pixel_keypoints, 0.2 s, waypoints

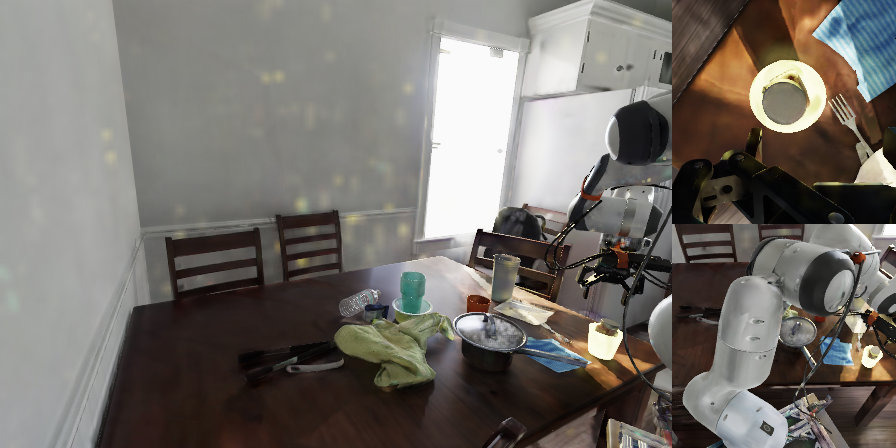R 784 228 962, -3 97 26, -91 -13 39, 88. Camera 592, 2 -97 -23

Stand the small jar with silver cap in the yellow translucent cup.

R766548492780612487738602487
